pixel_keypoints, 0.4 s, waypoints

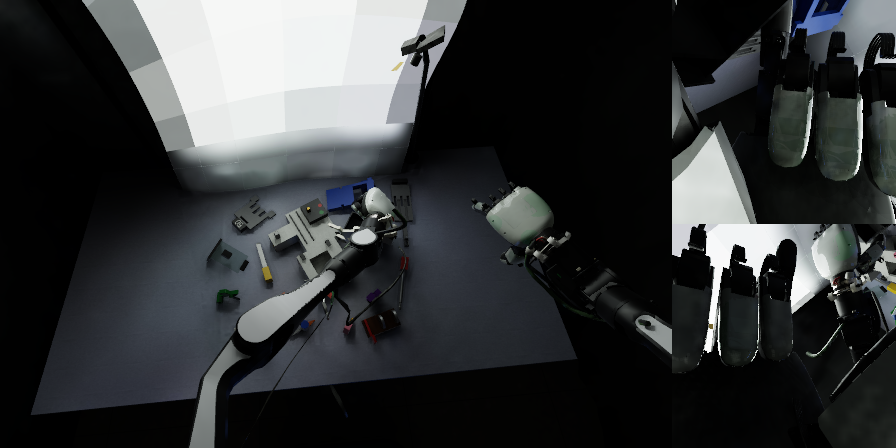R 329 10 783, -55 33 77, 45 89 -6, 95, tips 45 138 66, 54 16 78, 21 75 0, 32 74 -16, 44 72 -32. L 62 2 1008, -1 46 89, 43 -80 42, 60, tips 36 -115 69, 39 -33 78, 16 -76 5, 30 -74 -7, 46 -73 -20. Camera 953, 0 -45 -89

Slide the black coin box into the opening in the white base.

R711476500 L524471515523496504519512522t500500500
